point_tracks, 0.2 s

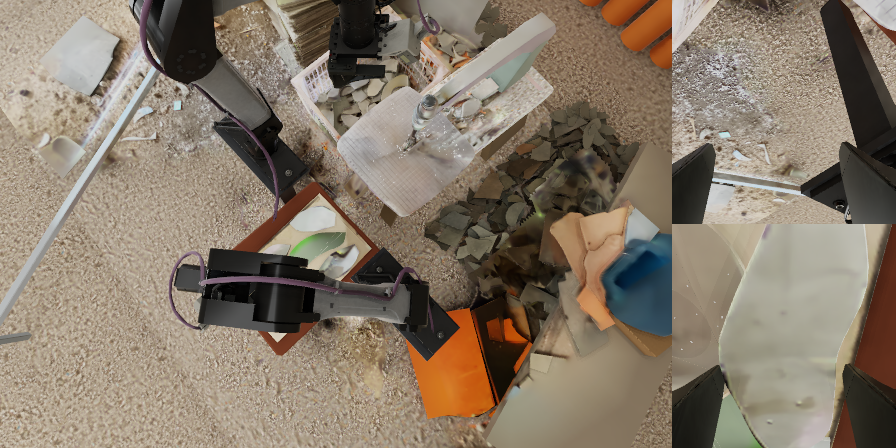R -211 135 889, -9 22 97, -71 -70 10, 65. L 13 -310 682, 11 20 97, -11 98 -19, 68. Camera 747, 0 -18 -98
0: (246.8, 272.4, 0.772)
1: (265.7, 288.1, 0.885)
2: (243.3, 264.6, 0.893)
10: (336.0, 20.8, 0.565)
11: (340.1, 87.9, 0.674)
12: (344.6, 48.6, 0.691)

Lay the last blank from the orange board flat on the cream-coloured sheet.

0: (251.7, 262.4, 0.790)
1: (265.1, 273.4, 0.904)
2: (253.8, 261.8, 0.909)
10: (336.0, 20.9, 0.566)
11: (340.0, 87.9, 0.674)
12: (344.5, 48.7, 0.691)
